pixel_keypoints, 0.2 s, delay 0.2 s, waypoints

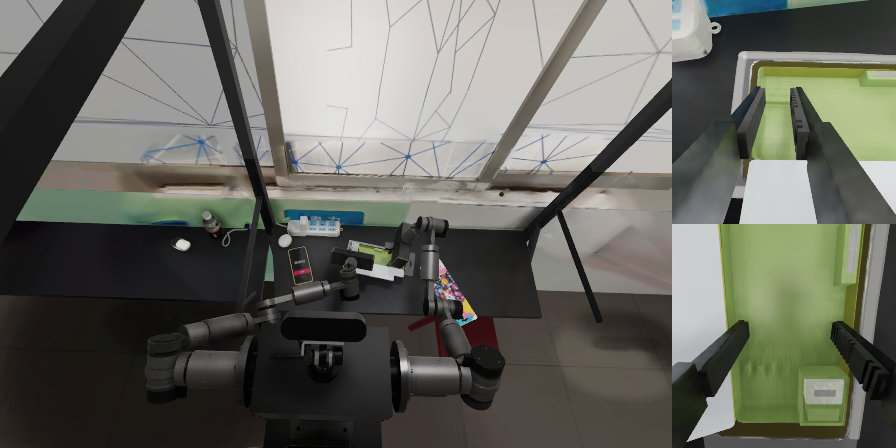R 221 144 1468, -23 47 85, 21 -83 52, 57. L 79 107 1458, 13 -17 98, 98 18 -10, 17. Camera 1361, 3 -52 -85

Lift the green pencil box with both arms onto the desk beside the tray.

R564534500552567497554538503 L517551505524542505513538505
